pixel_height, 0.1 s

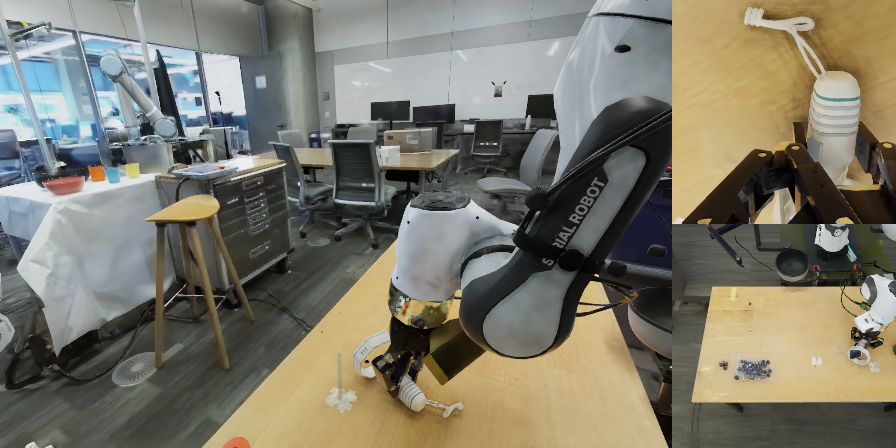R 90 447 438, -10 99 14, -82 0 -58, 36. Camera 469, -2 33 94, 100 5 0

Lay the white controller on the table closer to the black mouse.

R402384021500500500526
